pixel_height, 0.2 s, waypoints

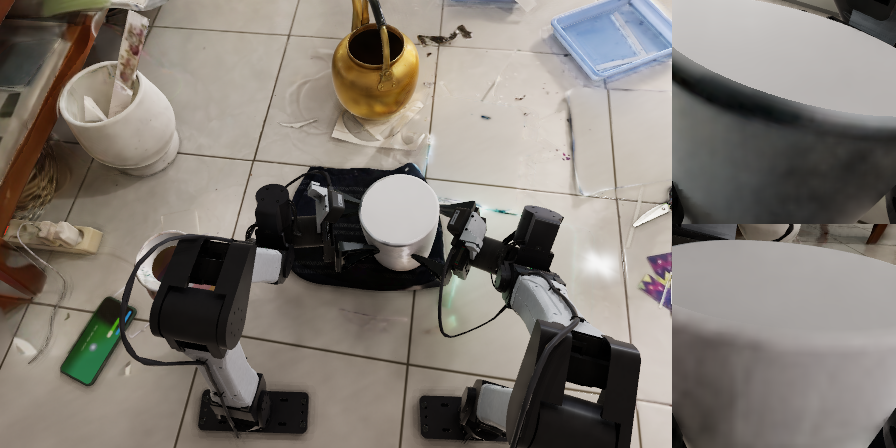R 116 737 302, -85 22 48, 46 -13 88, 98. L 9 746 320, 99 9 8, 10 -25 -96, 98. Camera 861, -6 91 40, 100 7 0

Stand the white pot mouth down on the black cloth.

R419244115498491504500 L380241113497513498500
